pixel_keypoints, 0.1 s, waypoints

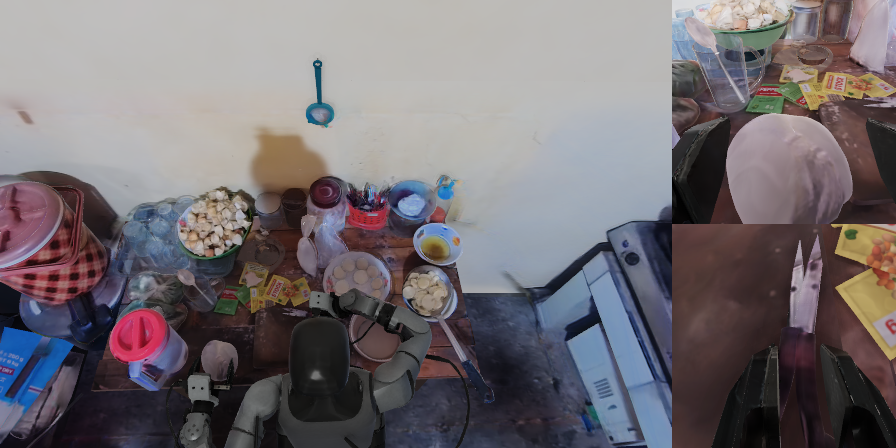R -71 275 1201, -73 35 59, 4 -84 55, 23. L -310 352 1007, 3 -72 69, 100 4 -1, 78. Camera 1190, 1 -55 -83

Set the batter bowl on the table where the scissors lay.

R505625503477643510478634499 L365786496398713501357713501
